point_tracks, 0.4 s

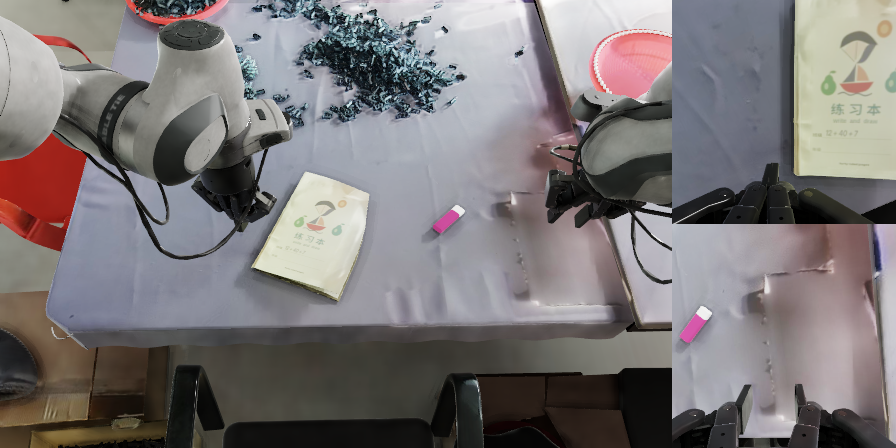R 339 -10 912, -17 46 87, 98 17 10, 40. L -144 -1 947, 3 57 82, 92 30 -25, 1. Camera 871, 2 -55 -83
0: (612.8, 174.0, 0.807)
1: (547.5, 213.3, 0.908)
2: (586.0, 220.5, 0.915)
10: (227.9, 172.6, 0.849)
11: (247.4, 225.1, 0.944)
12: (235.5, 221.0, 0.949)

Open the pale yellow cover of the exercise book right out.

0: (573.2, 186.2, 0.797)
1: (509.5, 222.4, 0.898)
2: (548.1, 232.7, 0.904)
10: (234.8, 183.2, 0.864)
11: (254.3, 233.9, 0.959)
12: (242.8, 230.1, 0.964)
